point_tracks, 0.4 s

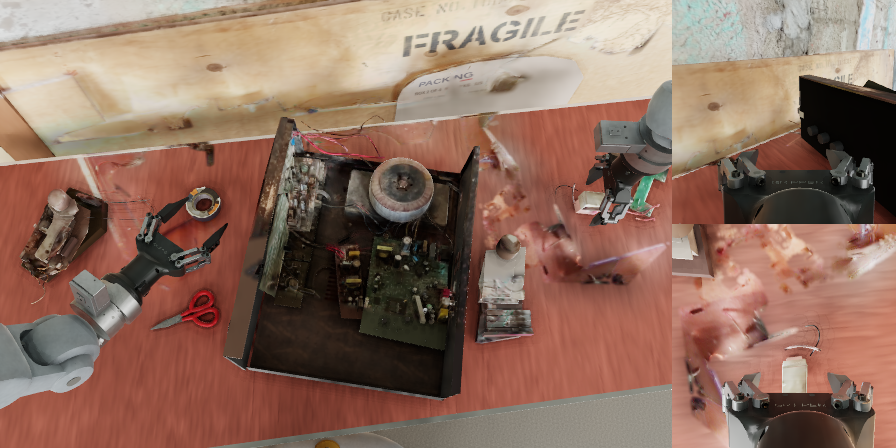R 464 -37 978, -1 37 93, 10 -92 37, 81. L -216 -19 886, 54 -65 53, 83 53 -20, 82. Camera 914, 1 -37 -93
0: (623.1, 173.5, 0.867)
1: (592.0, 229.4, 0.960)
2: (587.5, 179.2, 0.997)
10: (152.9, 262.7, 0.822)
11: (229.6, 228.8, 0.875)
12: (181.7, 196.6, 0.896)

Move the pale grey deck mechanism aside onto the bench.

0: (639.7, 159.3, 0.811)
1: (605.8, 220.5, 0.903)
2: (597.5, 166.8, 0.942)
10: (152.9, 262.5, 0.822)
11: (229.7, 228.8, 0.875)
12: (181.5, 196.4, 0.896)
